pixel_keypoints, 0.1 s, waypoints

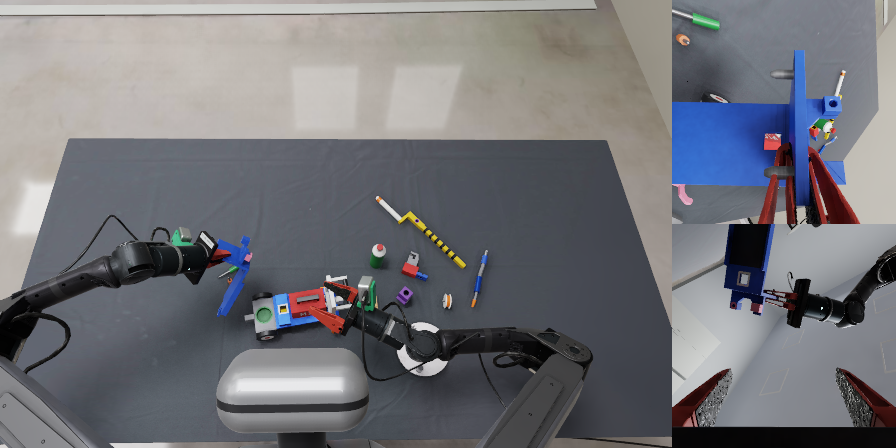R -31 157 956, -90 -43 9, -29 40 -87, 94. L -249 75 1028, 52 0 86, 51 -81 -31, 6. Camera 1208, 2 -45 -89

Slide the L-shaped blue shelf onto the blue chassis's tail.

R521661505479596502463637490 L347563483395550479393561476
